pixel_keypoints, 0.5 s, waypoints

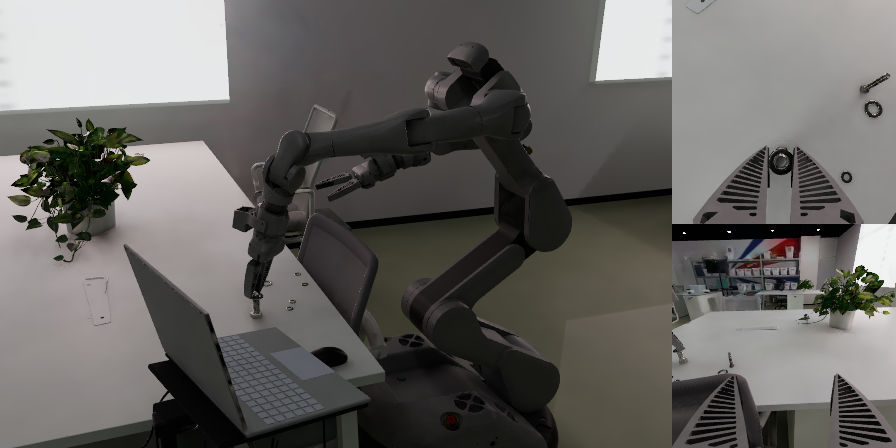R -36 -101 2160, -90 41 -17, -32 -32 89, 119. L -209 166 1740, -26 85 46, 46 -31 83, 31. Camera 829, 0 -94 -34

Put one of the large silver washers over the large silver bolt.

L428554506423607504413617507
